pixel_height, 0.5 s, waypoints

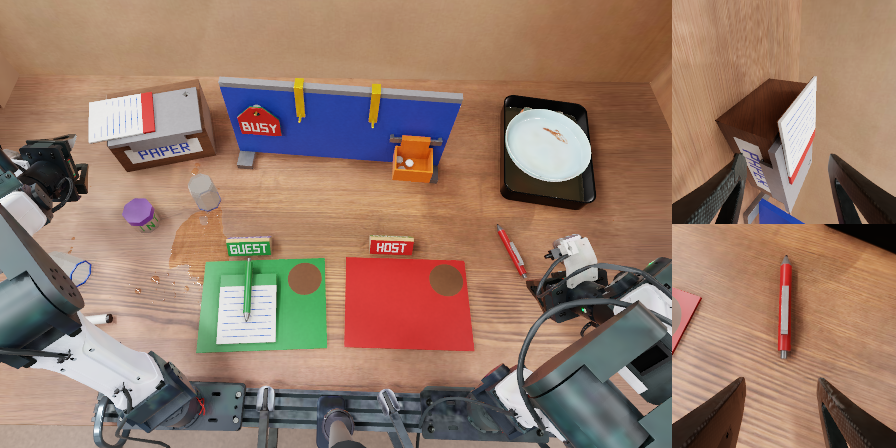R 383 735 255, -18 80 57, 95 0 30, 50. L -479 655 475, 0 49 87, -1 -87 49, 58. Camera 799, 1 89 45, 100 -1 0

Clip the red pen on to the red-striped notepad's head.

R546282063500499500501 L070146157505502500501
